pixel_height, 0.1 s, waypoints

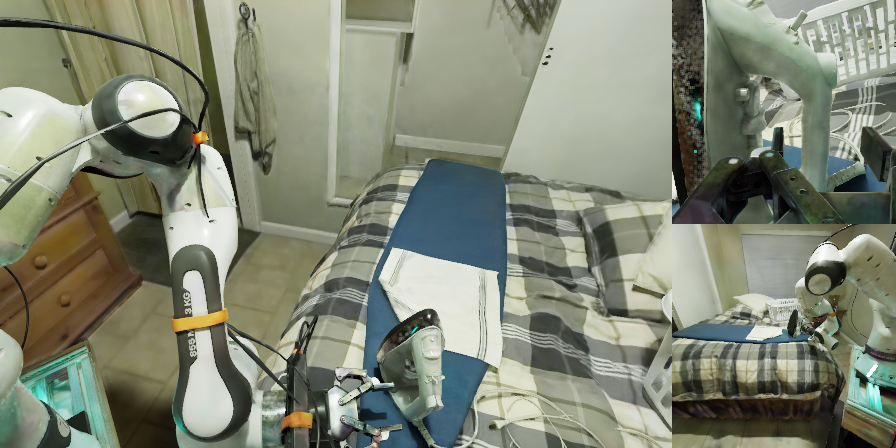R 109 588 281, 99 1 12, 11 26 -96, 60. Camera 714, 1 59 81, 100 -2 0

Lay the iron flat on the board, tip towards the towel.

R410408121498501499499
